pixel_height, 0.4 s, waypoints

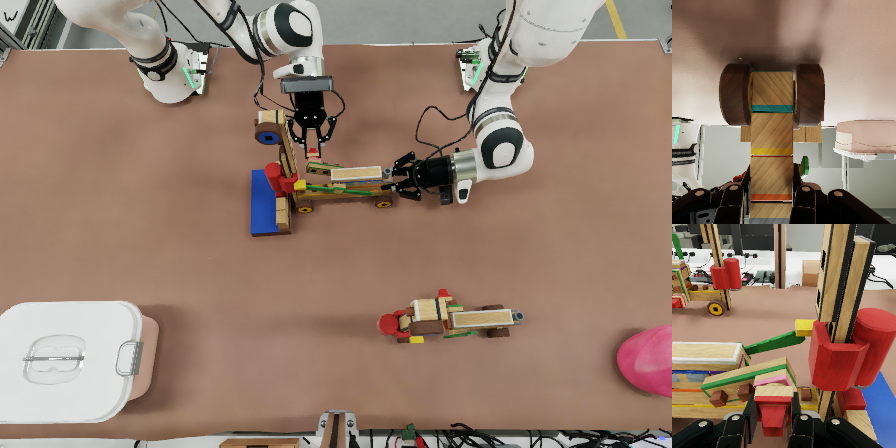R -77 783 488, 5 48 -88, -100 -3 -8, 31. L 113 836 434, -97 25 -5, 6 -1 -100, 32. Camera 933, -2 94 35, 100 2 0

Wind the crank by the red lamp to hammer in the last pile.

R323146181503501499469 L385181094500500499468
